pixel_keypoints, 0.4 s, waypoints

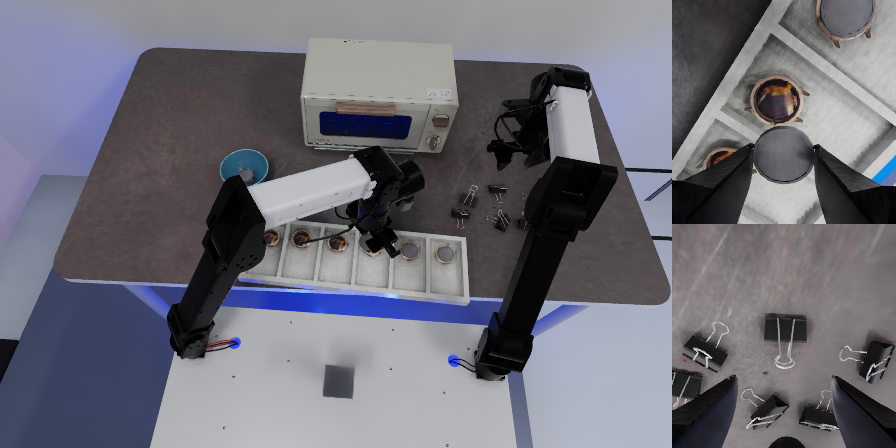R 414 -134 947, -2 48 87, 99 -8 6, 58. L 70 33 869, 1 49 87, 48 76 -44, 38. Camera 857, 2 -49 -87

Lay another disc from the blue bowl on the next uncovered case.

R698363500658417500693413500 L535477501537531505527507498
